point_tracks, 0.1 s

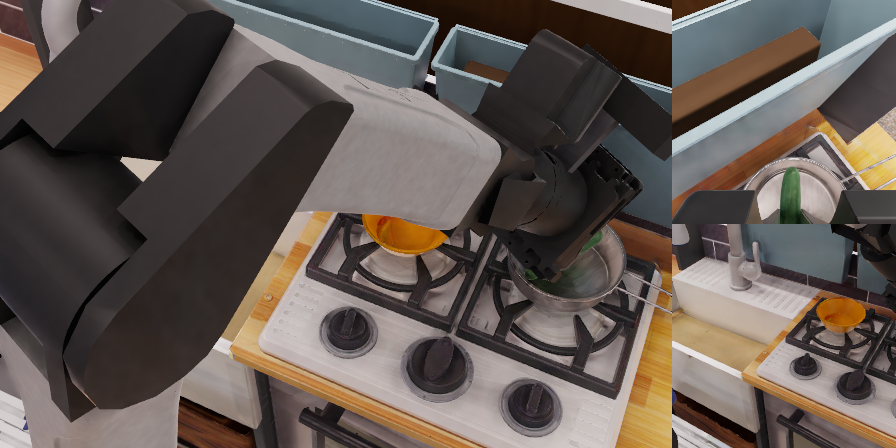R 183 25 696, 60 14 78, 52 68 -52, 15. Camera 613, 0 -60 -80
0: (489.7, 235.1, 0.601)
1: (542.5, 238.8, 0.705)
2: (570.1, 268.5, 0.686)

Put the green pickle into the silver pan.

0: (488.0, 237.9, 0.604)
1: (547.8, 248.5, 0.703)
2: (563.1, 265.5, 0.692)
